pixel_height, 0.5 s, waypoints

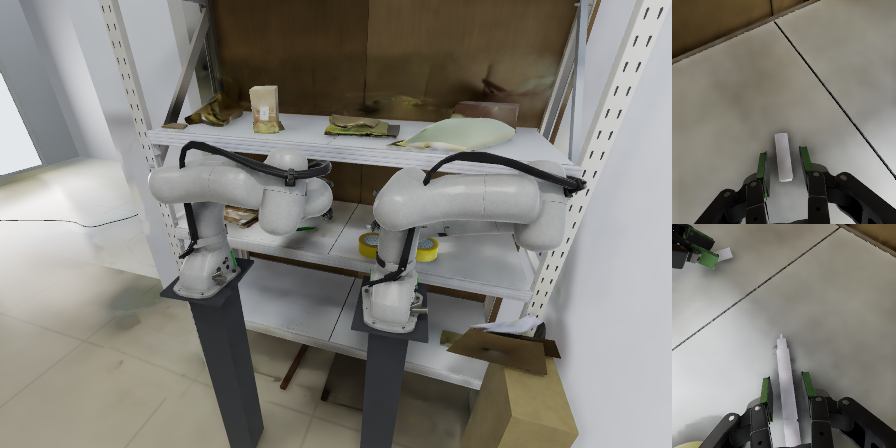R 174 657 1187, -41 74 53, 80 1 60, 35. L -41 658 1304, 43 74 52, 77 0 -63, 36. Camera 681, 0 47 88, 100 0 0

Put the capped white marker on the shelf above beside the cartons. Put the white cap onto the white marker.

R375230008500500500501 L327218007500500500501
